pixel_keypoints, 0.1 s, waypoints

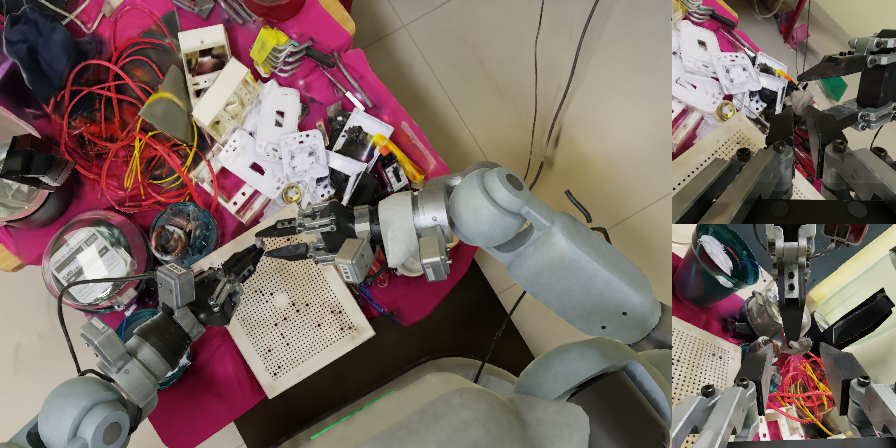R -91 27 877, -96 15 23, -27 -70 -66, 37. L -107 35 878, 62 -65 44, 74 30 -61, 10. Camera 1060, 0 -14 -99

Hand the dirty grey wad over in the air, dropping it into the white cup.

R513511502435550500422511503 L358632500428543501415535498
